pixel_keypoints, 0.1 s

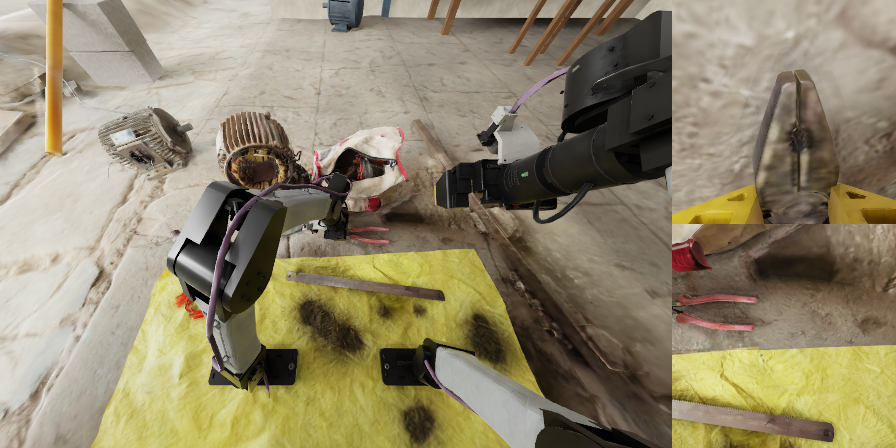R 244 -49 339, -3 7 100, 100 0 3, 94. L 22 24 647, 26 33 91, 11 -94 32, 25. Camera 582, 0 -52 -85

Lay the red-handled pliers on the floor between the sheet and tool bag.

R710426499602459499665460500 L498488488508502484508510497
